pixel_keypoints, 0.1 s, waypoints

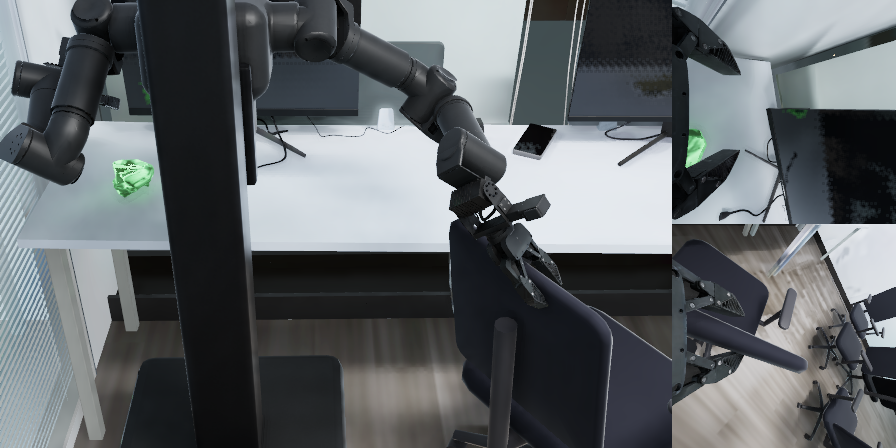R 415 140 1635, 64 75 18, -53 60 -60, 59. L -594 -305 2109, 21 2 98, 97 16 -21, 108. Camera 1131, 0 -83 -56

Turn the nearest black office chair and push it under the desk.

R702527512738565525737602524
